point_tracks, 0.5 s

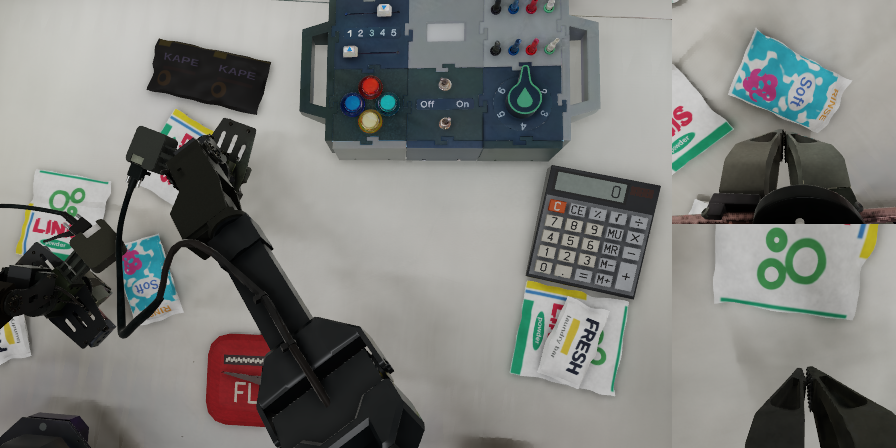R -142 -56 818, 3 1 100, 37 -93 0, 0. L -330 98 829, 15 8 98, 68 72 -17, 0. Camera 860, -13 -10 -99
0: (214.7, 176.5, 0.698)
1: (232.3, 190.9, 0.818)
2: (237.6, 177.7, 0.818)
10: (50.7, 296.3, 0.711)
11: (108.5, 298.1, 0.827)
12: (100.0, 287.7, 0.831)

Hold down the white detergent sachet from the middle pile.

0: (264.1, 170.9, 0.667)
1: (274.7, 181.6, 0.787)
2: (280.0, 167.8, 0.786)
10: (60.0, 280.8, 0.717)
11: (116.9, 284.9, 0.833)
12: (108.5, 274.7, 0.836)
